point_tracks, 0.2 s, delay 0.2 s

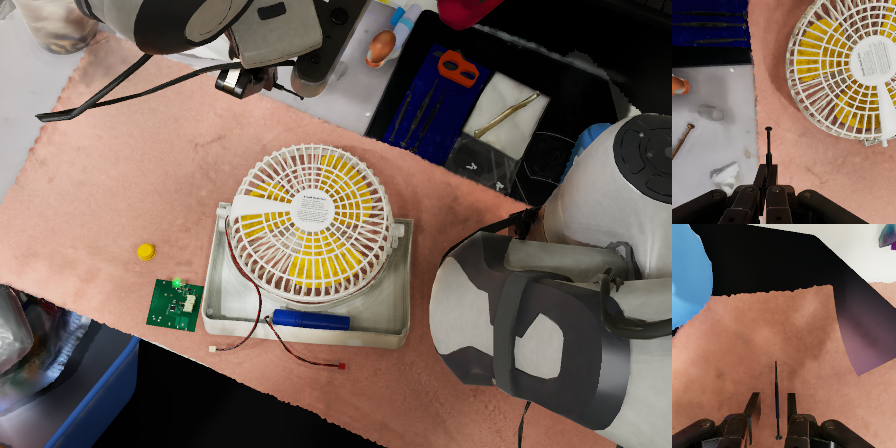R 189 76 880, -4 35 94, 32 89 -32, 26. L -70 -145 874, -3 33 94, -43 85 -31, 4. Camera 867, 4 -34 -94
0: (562.0, 264.1, 0.767)
1: (519.8, 280.0, 0.887)
2: (537.7, 322.7, 0.873)
10: (257.9, 7.6, 0.760)
11: (258.4, 85.9, 0.870)
12: (269.7, 66.0, 0.877)

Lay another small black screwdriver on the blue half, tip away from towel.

0: (563.5, 265.4, 0.764)
1: (520.4, 281.1, 0.884)
2: (538.3, 324.0, 0.869)
10: (322.3, -6.4, 0.775)
11: (311.0, 70.1, 0.885)
12: (326.2, 58.3, 0.890)
